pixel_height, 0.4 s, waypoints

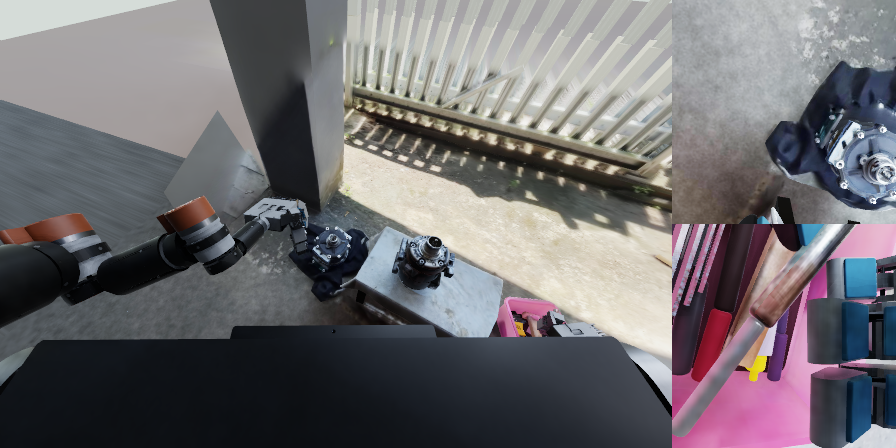R 763 863 151, 7 99 -16, -89 13 43, 0, tips -101 -72 131, -89 -96 125, -49 -85 86, -25 -100 81. L -120 594 390, 4 95 -32, -32 31 89, 109, tips -103 46 144, -138 175 141, -108 191 140, -76 201 139. Base. Camera 993, 0 79 61, 100 0 0

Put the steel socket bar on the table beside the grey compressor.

R553322244499467511500t500500500i500500500m500500500r500500500 L296241400500500500503t500500500i500500500m500500500r500500500 B500500500
